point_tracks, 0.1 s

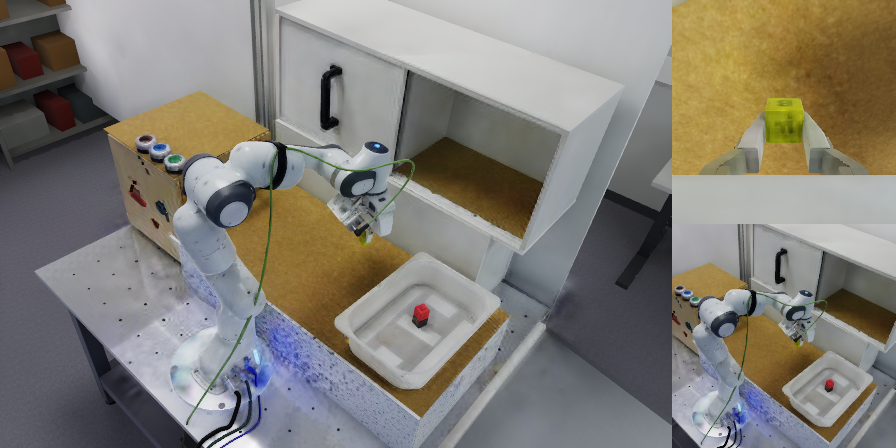R 91 38 1744, -6 76 65, 49 59 -65, 32. Camera 1269, 5 -76 -65
0: (368.9, 206.0, 1.667)
1: (360.9, 231.2, 1.761)
2: (369.6, 241.1, 1.728)

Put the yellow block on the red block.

0: (373.5, 204.5, 1.642)
1: (367.9, 233.2, 1.726)
2: (371.4, 237.1, 1.713)
